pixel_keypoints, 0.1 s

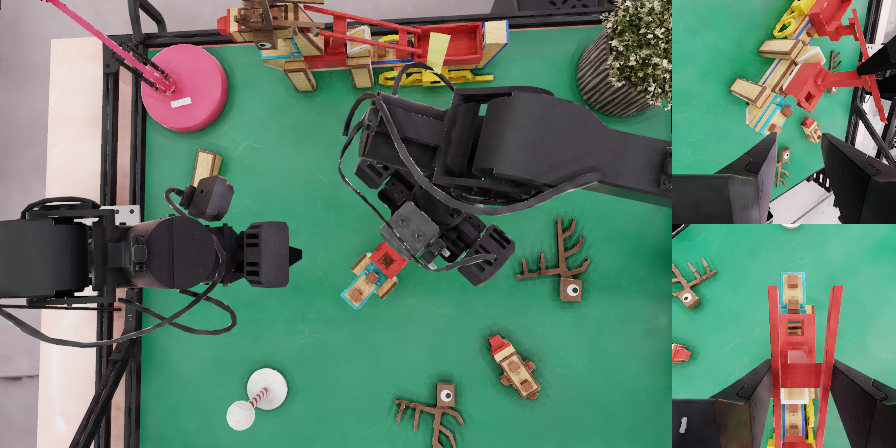R 88 11 593, -22 42 88, -71 -68 15, 34. L -59 37 583, 74 3 67, 67 -4 -74, 28. Camera 822, -13 -5 -99

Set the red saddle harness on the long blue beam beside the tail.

R619438509587530510562496506 L352550500463548497436548503
